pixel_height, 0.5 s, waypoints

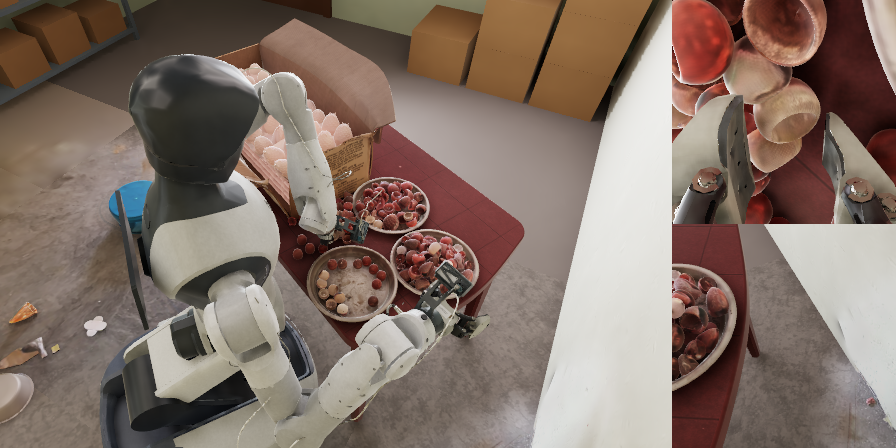R 279 836 518, 76 27 59, 60 3 -80, 126. L -12 1097 920, 16 89 43, -29 46 -84, 33. Camera 1123, 0 75 66, 100 0 0

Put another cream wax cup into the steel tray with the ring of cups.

L333235023500500499477
